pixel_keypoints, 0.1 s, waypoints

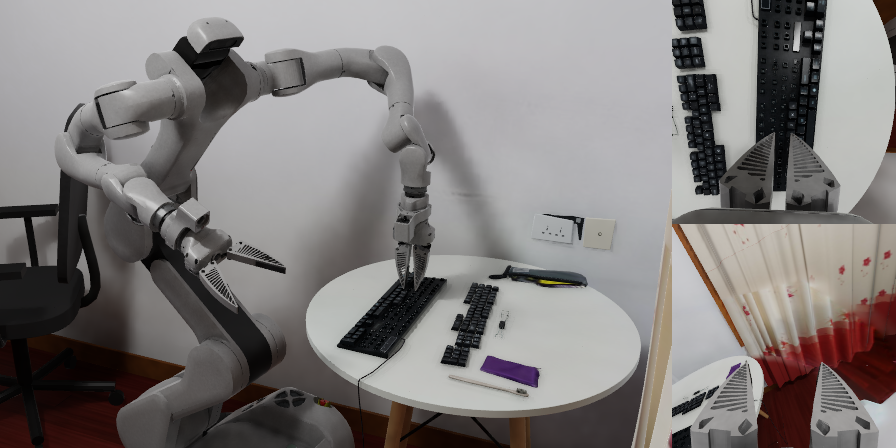R -148 121 1413, 77 51 -38, -63 51 -58, 119. L 192 152 1897, -1 94 34, -92 -14 38, 23. Base. Camera 842, 0 -94 -34

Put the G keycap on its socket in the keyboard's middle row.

R379545500446565499399624501 L607519493596583494615587492 B500500500
